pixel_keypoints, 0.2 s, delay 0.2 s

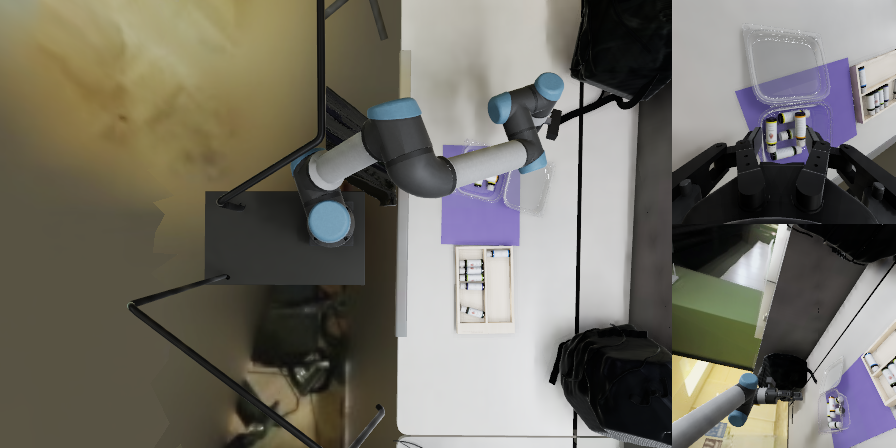R 546 -236 1822, -5 44 90, -29 85 -43, 52. Camera 1980, -1 -3 -100

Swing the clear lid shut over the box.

R698344527685375522682400513
